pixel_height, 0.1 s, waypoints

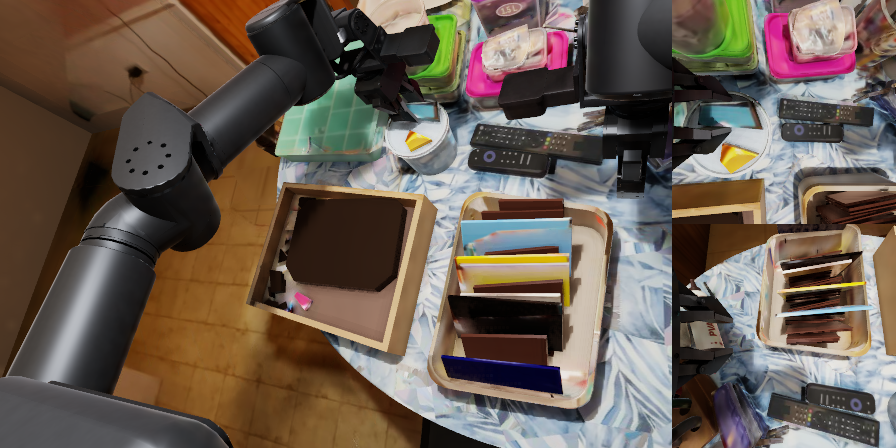R 71 582 257, -6 97 -22, 27 23 93, 32. L -207 618 490, 15 99 -5, -37 1 -93, 31. Camera 743, -47 79 39, 86 51 0

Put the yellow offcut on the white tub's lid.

R632177161500500500501 L411109125500501500512
